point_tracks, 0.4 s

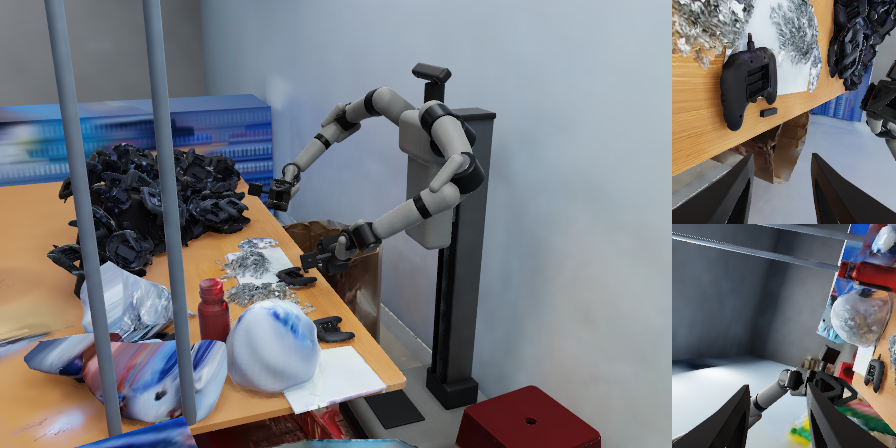R -191 -89 2014, -9 7 -99, -21 97 9, 35. L -48 96 1802, -53 17 83, -24 -97 4, 36. Camera 832, 0 -94 -34
0: (282.2, 194.9, 2.133)
1: (277.2, 187.3, 2.012)
2: (273.7, 204.3, 2.017)
10: (341.7, 252.6, 1.702)
11: (316.6, 248.5, 1.803)
12: (321.4, 267.5, 1.801)

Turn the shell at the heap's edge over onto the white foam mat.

done
